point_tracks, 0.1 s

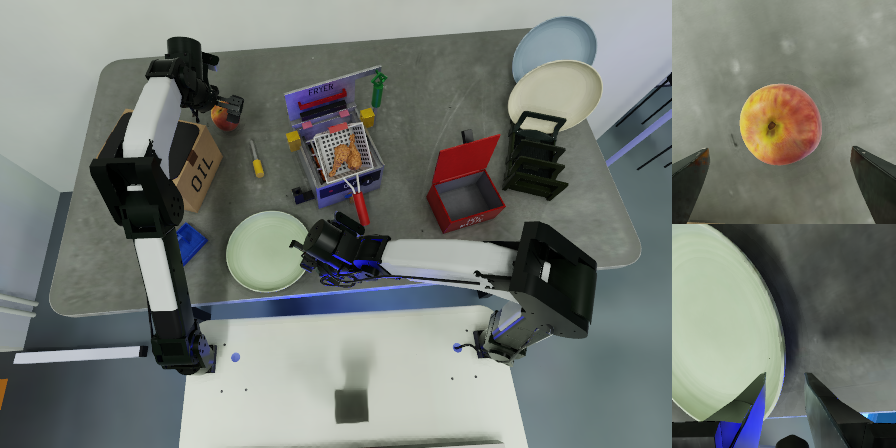R -51 91 775, -46 16 87, 81 49 33, 23. L -296 -287 880, 0 -10 100, 96 27 3, 87. Camera 801, -2 -38 -92
0: (338.1, 261.8, 0.670)
1: (304.3, 261.3, 0.768)
2: (320.6, 270.1, 0.782)
10: (197.8, 95.4, 0.761)
11: (237.4, 114.3, 0.882)
12: (195.4, 102.0, 0.879)

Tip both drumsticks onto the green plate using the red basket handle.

0: (344.2, 257.7, 0.633)
1: (308.2, 257.6, 0.731)
2: (325.6, 267.1, 0.745)
10: (197.7, 95.4, 0.761)
11: (237.5, 114.3, 0.882)
12: (195.2, 101.9, 0.879)
